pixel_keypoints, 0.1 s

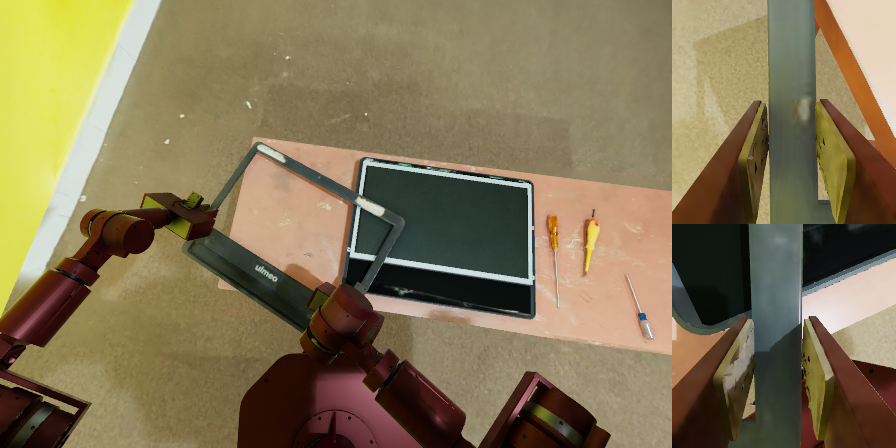R 47 175 734, 25 0 97, 85 48 -22, 20. L -329 -33 829, 30 -12 95, 85 48 -21, 20. Base. Head 0 74. Camera 817, 1 -27 -96

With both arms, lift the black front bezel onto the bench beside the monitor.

R509635503517611499524618505 L338490504377486506371480501 B500500500
